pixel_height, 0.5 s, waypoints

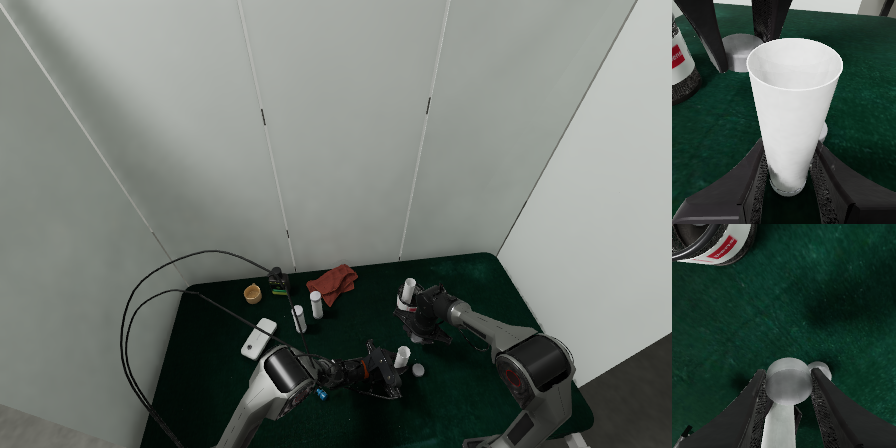R 212 877 397, 0 100 6, 84 4 -54, 34. L 161 928 339, 84 43 33, 36 0 -93, 31. Camera 975, -2 71 70, 100 3 0

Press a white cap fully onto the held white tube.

R410342167501526503466 L400363047500500500469
